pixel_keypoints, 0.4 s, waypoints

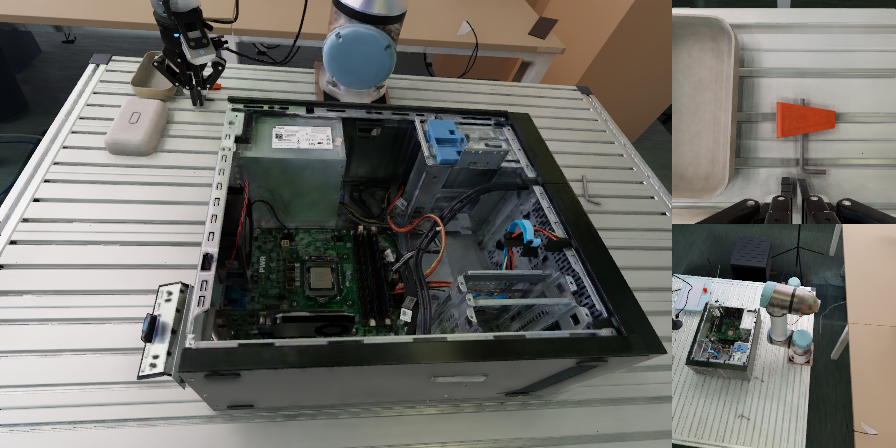R -277 -253 733, -10 59 80, 99 1 12, 9. Camera 483, 10 -59 -80

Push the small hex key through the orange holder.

R351215522358303519372304519
